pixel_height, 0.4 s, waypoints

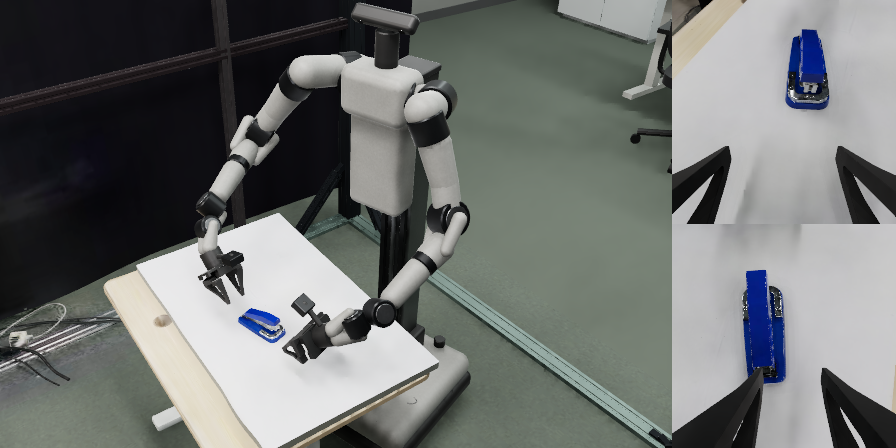R -264 1159 1363, 47 77 -44, -67 -1 -74, 45. L -96 1191 1235, -67 58 46, 57 1 82, 82. Base. Camera 1255, 0 56 83, 100 0 0

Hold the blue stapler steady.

R253300088502491499501 L288331048501505500499 B500500500
